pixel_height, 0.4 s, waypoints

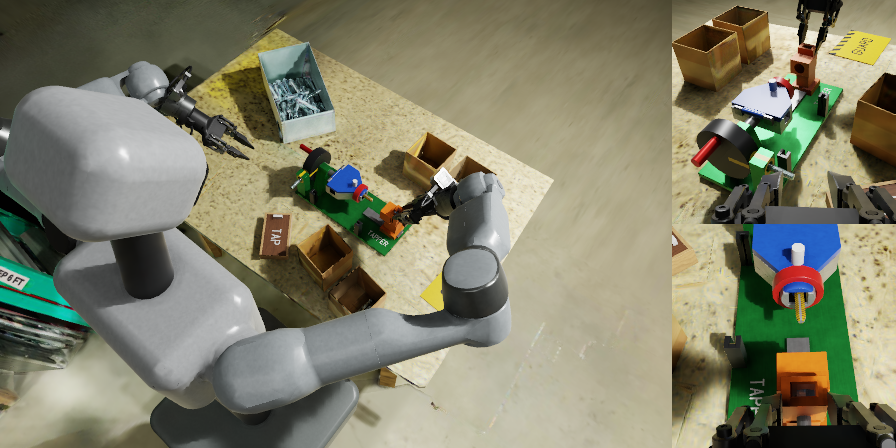R 177 1033 665, -45 82 36, 64 1 77, 36. L -229 916 782, 78 59 -19, -24 0 -97, 39. Camera 1143, 0 85 52, 100 0 0

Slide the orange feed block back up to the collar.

R390207111500500499464 L248152227500500500501
